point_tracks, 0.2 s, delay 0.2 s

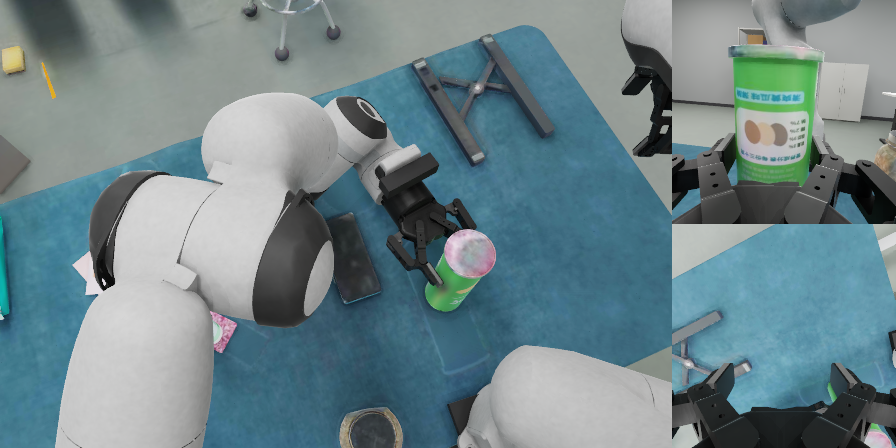R 388 -134 670, 0 36 93, -5 93 -36, 85. L 183 66 794, 51 79 -34, -86 47 -21, 62. Camera 891, 0 -36 -93
0: (697.0, 58.7, 0.558)
1: (630.2, 86.3, 0.689)
2: (643.6, 155.8, 0.651)
10: (411.3, 205.9, 0.834)
11: (433.2, 280.1, 0.786)
12: (476.9, 254.0, 0.802)

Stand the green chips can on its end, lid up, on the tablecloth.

0: (696.9, 58.7, 0.558)
1: (630.2, 86.1, 0.689)
2: (643.5, 155.8, 0.651)
10: (411.3, 206.7, 0.836)
11: (443.4, 275.1, 0.794)
12: (466.0, 261.5, 0.802)
